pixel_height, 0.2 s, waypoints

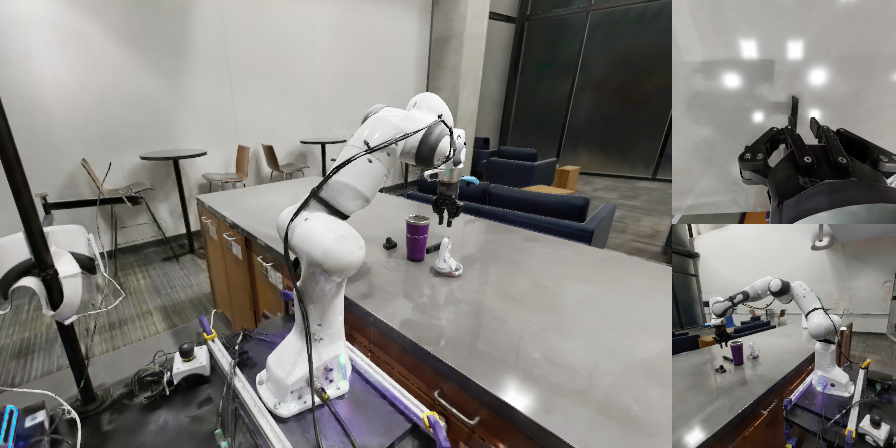R 412 427 1181, 0 100 -3, 57 -3 -82, 35. Camera 618, -1 34 94, 100 2 0

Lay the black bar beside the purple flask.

done
